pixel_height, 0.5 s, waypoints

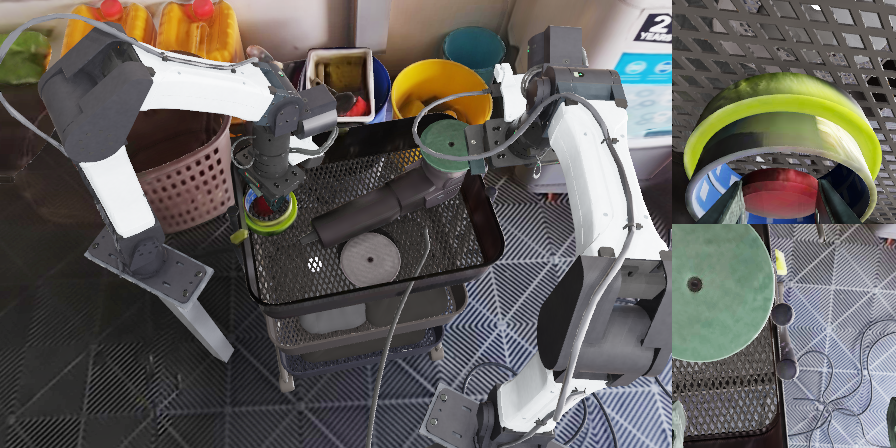R 249 697 444, -3 95 30, 99 -1 13, 98. L -120 842 455, -13 98 -14, 70 -1 -72, 35. Camera 885, 0 90 43, 100 0 0

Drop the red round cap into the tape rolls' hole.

R510160195502498501501 L269197044500500500495
